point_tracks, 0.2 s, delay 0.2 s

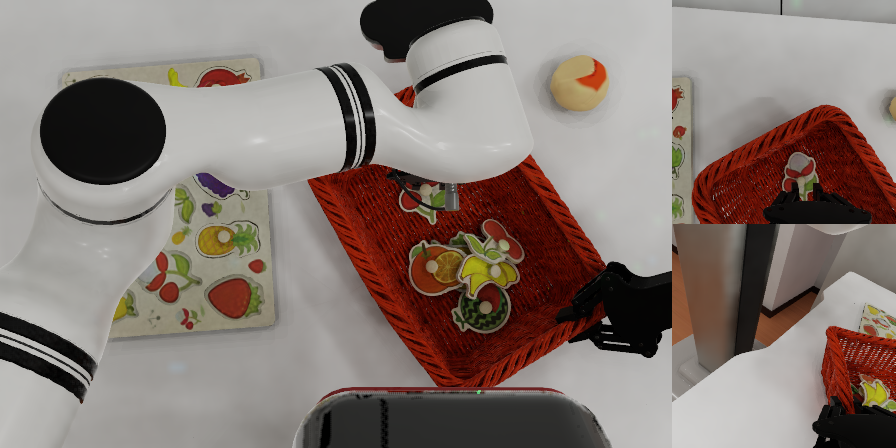R 226 94 763, -71 30 64, -51 -85 -16, 14. L 94 -45 802, 3 16 99, 100 0 -3, 21. Camera 851, -2 -17 -99
0: (700.9, 292.0, 0.686)
1: (582.8, 338.2, 0.765)
2: (566.3, 308.5, 0.760)
10: (442.3, 148.8, 0.683)
11: (450.5, 178.7, 0.801)
12: (409.7, 178.9, 0.802)

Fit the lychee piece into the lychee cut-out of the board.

0: (700.9, 292.1, 0.686)
1: (581.9, 336.4, 0.765)
2: (567.2, 310.1, 0.760)
10: (441.0, 153.5, 0.694)
11: (448.7, 182.5, 0.812)
12: (409.2, 182.7, 0.813)
